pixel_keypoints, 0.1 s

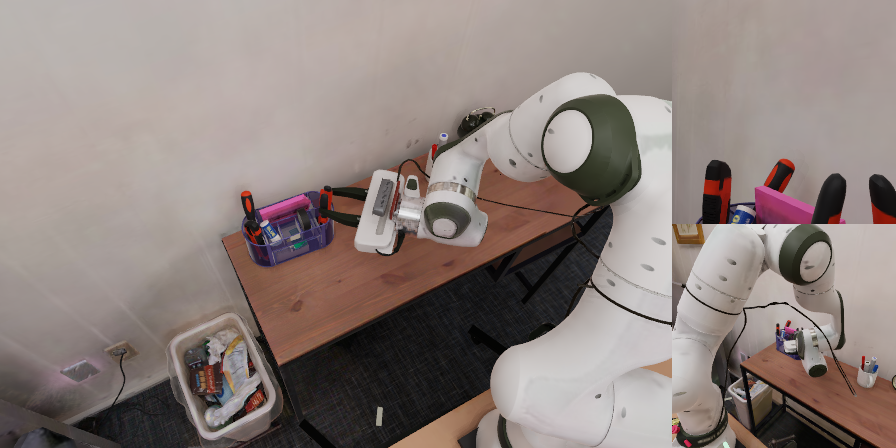R -19 -51 1061, -97 -19 18, 26 -82 51, 48. Camera 1031, 0 -53 -85

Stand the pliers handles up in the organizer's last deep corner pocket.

R543485509490476520492463498
